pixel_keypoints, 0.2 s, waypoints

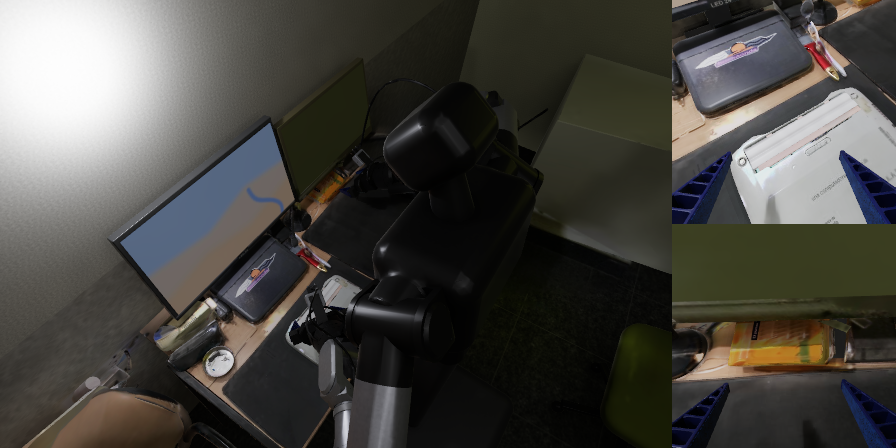R 48 -152 1455, -68 -3 74, 58 -65 50, 103. L -59 247 1112, -32 -18 93, 91 -32 25, 102. Camera 1153, -1 -62 -79

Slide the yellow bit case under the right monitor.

done
